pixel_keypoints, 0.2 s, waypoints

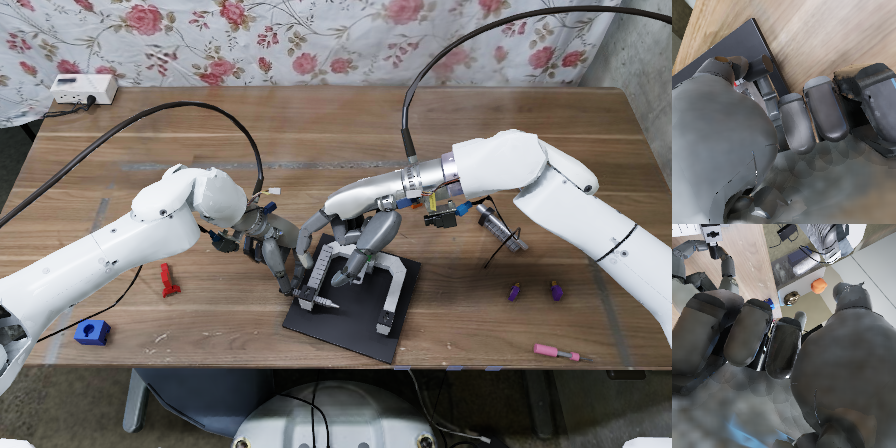R -15 63 670, -37 90 23, 74 44 -52, 39, tips -54 -129 240, -52 -178 240, -18 -133 140, 0 -134 138, 15 -145 126. L -82 120 881, 4 97 25, 11 -25 96, 13, tips -57 153 215, -59 176 217, -27 150 121, -12 153 121, 8 162 108. Camera 866, 0 -55 -84

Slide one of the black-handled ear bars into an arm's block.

R522449500473552502506586498t500500500i500500500l500500500 L450504500455596493452603507t500500500i500500500r500500500
